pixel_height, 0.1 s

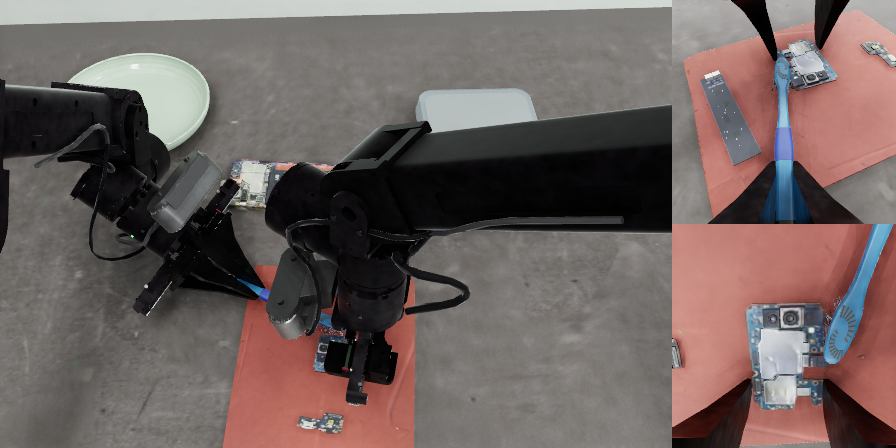R 32 597 324, 0 100 -1, 20 1 98, 42. L -89 591 397, 79 50 -36, -45 6 -89, 10. Camera 612, 0 78 63, 100 0 0

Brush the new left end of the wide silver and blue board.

R369353015500500500495 L242315020498502504490
